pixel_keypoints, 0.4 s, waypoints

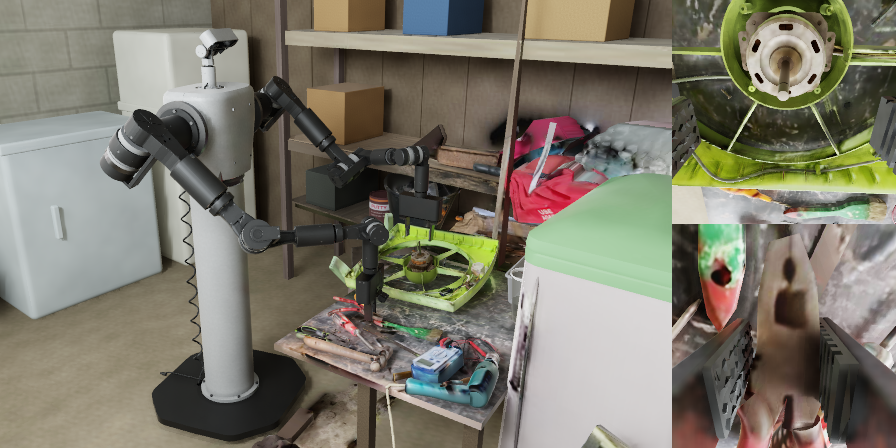R 103 272 1833, 2 95 32, -38 30 -88, 27. L 285 36 2074, 1 94 35, 84 18 -50, 80. Camera 936, 0 -94 -34

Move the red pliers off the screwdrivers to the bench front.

R524573524526624515522628530
